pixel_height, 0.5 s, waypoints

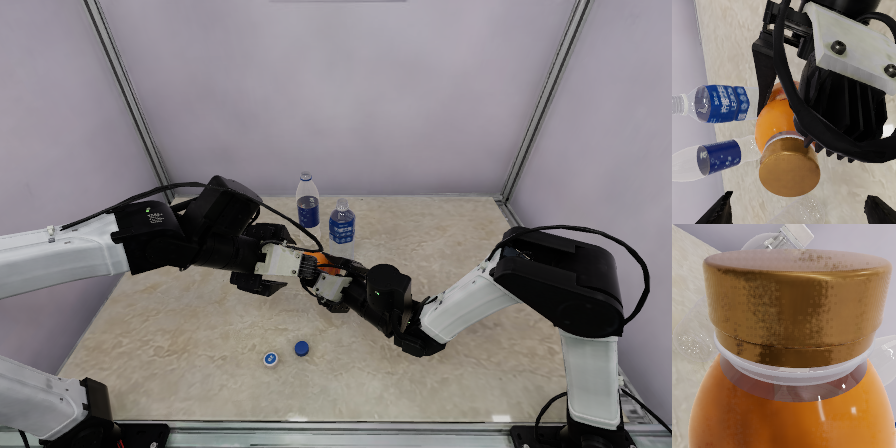R -36 516 464, -70 8 71, 47 -71 53, 58. L -97 438 409, 51 72 48, -20 64 -74, 70. Camera 652, 0 65 76, 100 1 0

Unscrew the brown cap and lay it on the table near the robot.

R321268137500500500490 L294263197501501498501
